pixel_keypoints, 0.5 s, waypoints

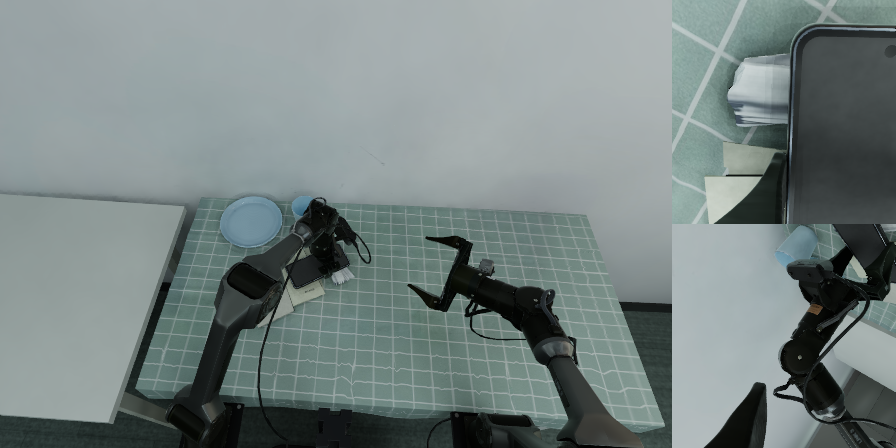R 183 83 793, -71 -28 65, -35 93 1, 99. L -39 105 1043, -3 58 82, 44 74 -51, 78. Camera 964, 3 -56 -83

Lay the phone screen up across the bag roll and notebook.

R641592500597517500576600500 L485526516490579520478541512
